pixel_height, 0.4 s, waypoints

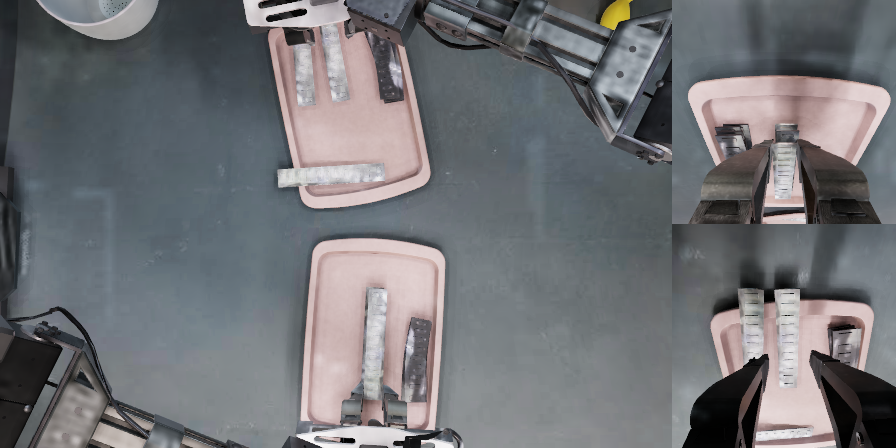R -34 807 247, 1 100 0, 98 -1 18, 31. L 12 827 -143, 1 94 34, -100 0 4, 17. Camera 854, -3 100 5, 100 3 0

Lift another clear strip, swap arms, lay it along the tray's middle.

R330032046500500500499 L372395025500500501515
